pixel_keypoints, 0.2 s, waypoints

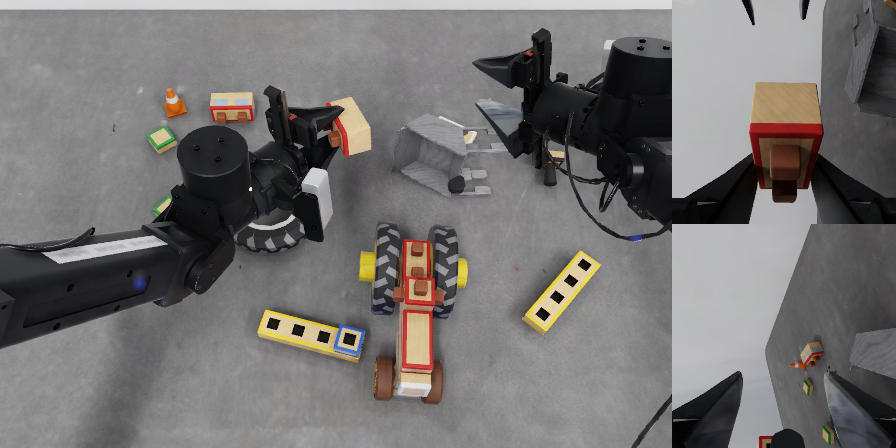R 170 -160 689, -63 -43 65, 22 70 68, 51. L 0 -114 673, 67 -57 47, 9 69 72, 31. Camera 716, 1 -51 -86

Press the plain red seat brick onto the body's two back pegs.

R738340505647247503649330507 L435433470509370476510349509
